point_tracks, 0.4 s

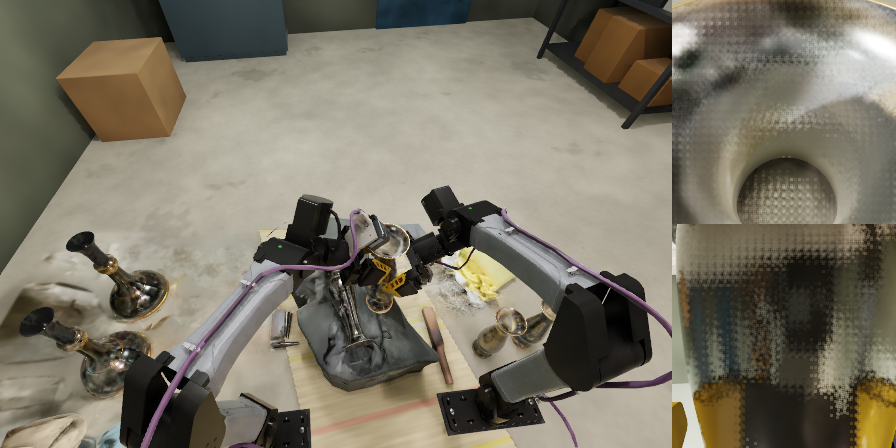R 100 99 668, -85 45 27, 19 75 -63, 82. L 93 71 631, 90 14 42, 19 74 -65, 47. Camera 1118, -3 -64 -77
0: (434.1, 246.0, 0.635)
1: (375.8, 251.0, 0.700)
2: (389.4, 290.6, 0.635)
10: (328.1, 253.1, 0.581)
11: (386.0, 272.3, 0.610)
12: (376.7, 246.0, 0.653)

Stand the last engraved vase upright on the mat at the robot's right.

0: (433.9, 246.4, 0.637)
1: (378.3, 258.7, 0.688)
2: (386.5, 282.5, 0.649)
10: (328.1, 253.1, 0.581)
11: (382.5, 263.1, 0.625)
12: (379.5, 254.7, 0.639)
